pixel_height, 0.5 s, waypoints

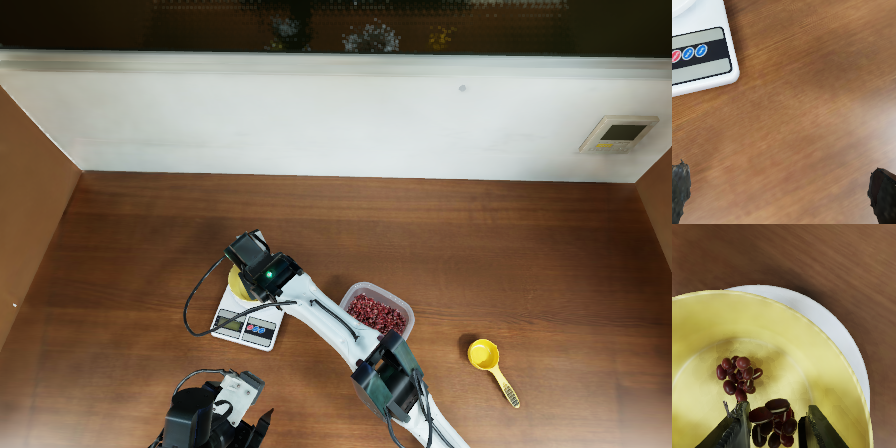R -172 861 364, -24 86 45, 87 -1 49, 20. L -165 806 85, 32 77 55, 87 -1 -50, 90. Camera 941, 0 87 50, 100 0 0

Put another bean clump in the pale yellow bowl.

R259276075499495500499 L249401136500500500501
